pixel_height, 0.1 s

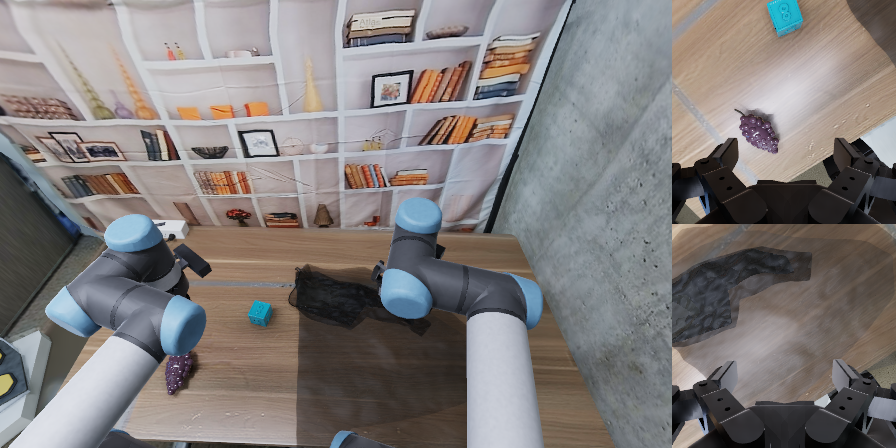R 147 671 387, 2 100 1, 80 -1 -60, 85. L -345 689 362, -1 100 0, 79 0 -61, 85. Camera 966, 0 72 69, 100 0 0

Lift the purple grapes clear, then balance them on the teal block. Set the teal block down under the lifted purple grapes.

R357300258499489501500 L174338199500479500500
